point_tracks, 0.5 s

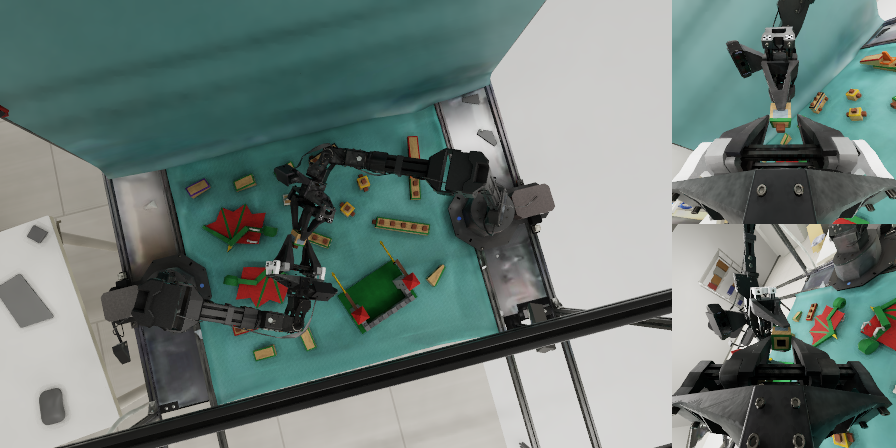R -90 23 1240, -38 91 17, -55 -37 75, 31. L -95 41 1247, 4 -98 20, 75 17 64, 46. Camera 1495, 1 -12 -99
0: (318.0, 188.8, 1.219)
1: (304.9, 237.2, 1.221)
2: (294.8, 229.3, 1.259)
10: (294.9, 288.7, 1.223)
11: (308.3, 242.4, 1.268)
12: (287.1, 238.5, 1.226)

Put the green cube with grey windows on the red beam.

0: (318.0, 188.9, 1.219)
1: (301.9, 234.8, 1.233)
2: (297.9, 231.7, 1.248)
10: (294.7, 288.8, 1.221)
11: (301.3, 241.1, 1.252)
12: (294.0, 239.8, 1.238)
